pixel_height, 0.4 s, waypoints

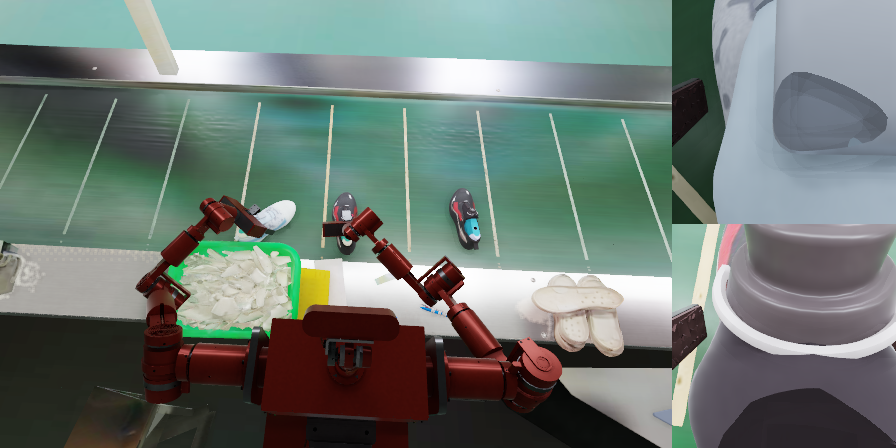R 50 1278 652, -3 84 53, 100 0 5, 94. L -245 1280 654, 36 89 28, 71 -6 -70, 94. Camera 1298, 1 89 46, 100 -1 0

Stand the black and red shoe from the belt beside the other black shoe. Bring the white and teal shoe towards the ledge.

R345225018500500500494 L263224016500500500493
